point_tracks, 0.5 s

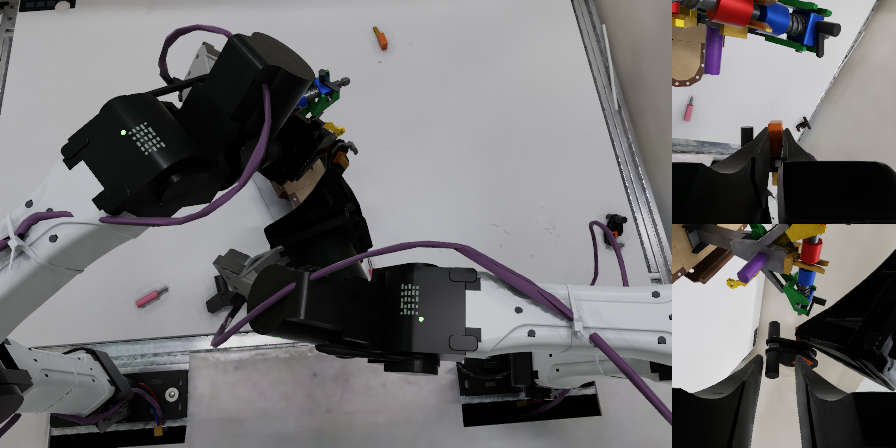R -6 -42 576, -32 -69 65, -22 -62 -75, 27. L -18 -99 580, 29 -35 89, 54 -71 -45, 11. Camera 804, -1 -33 -94
0: (368.9, 264.5, 0.497)
1: (335.6, 200.3, 0.594)
2: (326.3, 172.5, 0.558)
10: (279.3, 163.3, 0.473)
11: (327.3, 127.7, 0.573)
12: (313.3, 148.8, 0.587)

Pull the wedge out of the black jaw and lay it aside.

0: (376.2, 263.3, 0.502)
1: (340.5, 199.6, 0.597)
2: (331.3, 172.2, 0.561)
10: (278.6, 161.7, 0.472)
11: (324.6, 129.7, 0.574)
12: (315.5, 143.4, 0.583)
